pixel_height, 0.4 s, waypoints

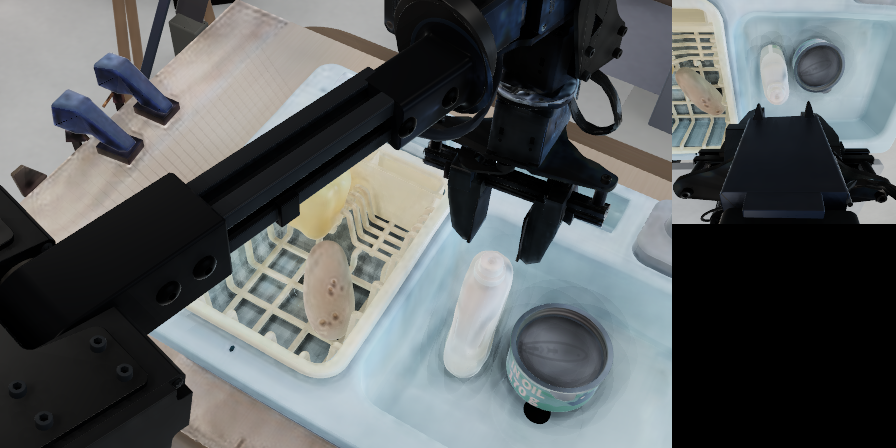R 94 395 295, 0 99 -15, 87 -7 -50, 31. Camera 566, 0 80 60, 100 0 0

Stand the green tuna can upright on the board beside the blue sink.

R591281147509498500499
